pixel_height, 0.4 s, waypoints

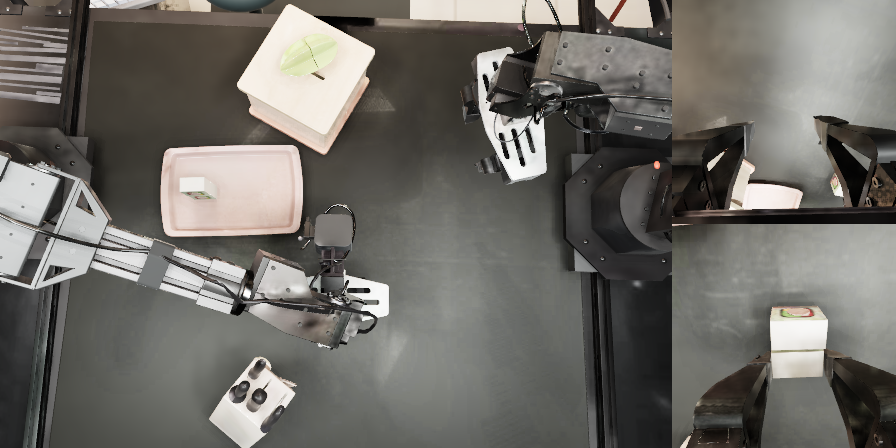R -1 739 -6, 0 99 14, 100 0 0, 36. L 189 613 195, 0 100 0, 23 0 -97, 52. Camera 766, 1 99 14, 100 -1 0

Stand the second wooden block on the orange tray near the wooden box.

R333303068496500499489 L477140153500500500501
